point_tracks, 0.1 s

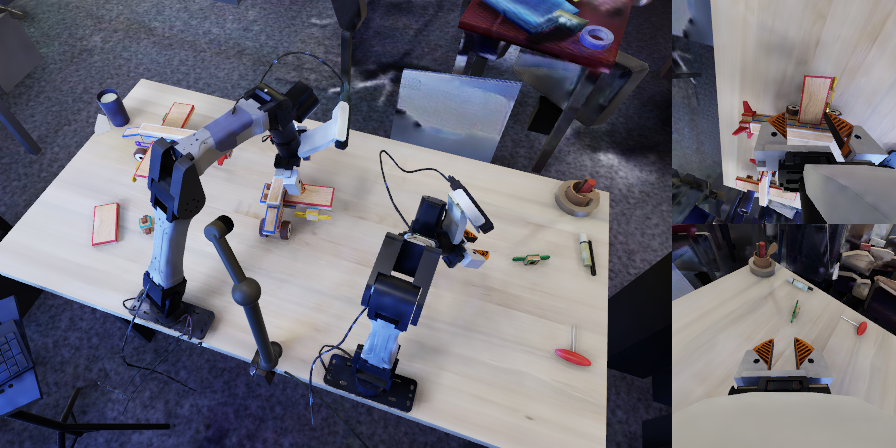R 345 58 1100, 84 9 53, 33 70 -64, 42. L -87 -132 1127, 19 42 89, -11 91 -40, 82. Camera 1037, 0 -53 -85
0: (440.9, 244.4, 1.036)
1: (469.4, 238.5, 1.119)
2: (482.6, 256.9, 1.080)
10: (288.0, 144.3, 1.020)
11: (298.7, 189.4, 1.106)
12: (304.3, 154.5, 1.147)

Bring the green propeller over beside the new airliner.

0: (454.8, 243.4, 1.043)
1: (484.2, 240.1, 1.123)
2: (494.7, 260.1, 1.086)
10: (288.3, 144.3, 1.022)
11: (298.7, 189.7, 1.108)
12: (304.5, 154.4, 1.150)
